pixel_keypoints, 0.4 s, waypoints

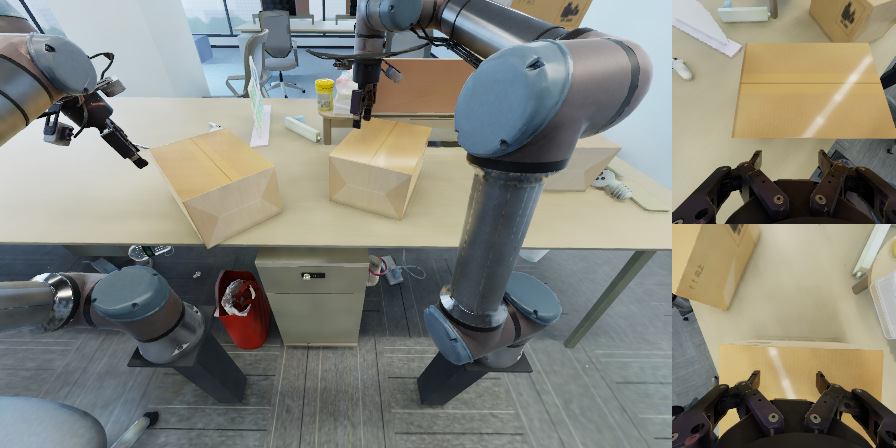R 80 -304 767, -3 79 62, 41 -55 72, 87. L -498 -163 638, 20 58 79, 65 53 -55, 88. Camera 514, 0 -72 -69

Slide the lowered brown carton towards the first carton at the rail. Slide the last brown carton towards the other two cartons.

R496293508494366523507348505 L261340500311417500301393500
